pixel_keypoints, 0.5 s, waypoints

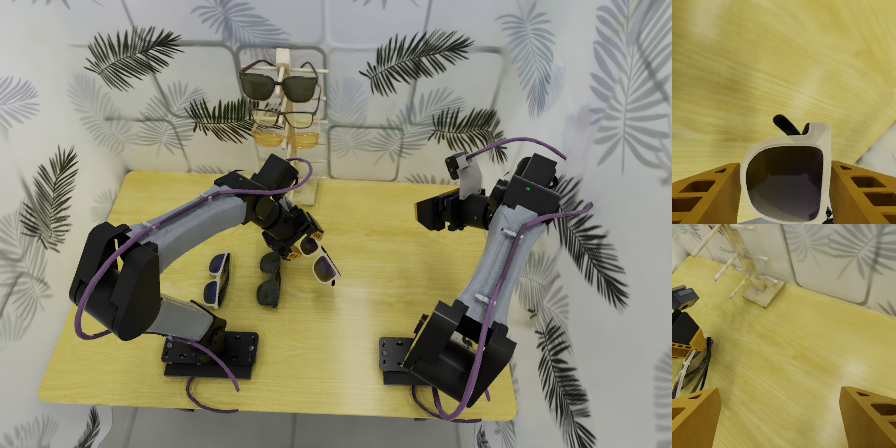R 185 -42 751, -58 -20 79, 81 -27 52, 64. L -63 44 856, 50 44 75, 75 -65 -12, 45. Camera 871, 0 -52 -86

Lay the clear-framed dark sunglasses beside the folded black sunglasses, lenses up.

R685450455610452484656420469 L457491512491529515468544513
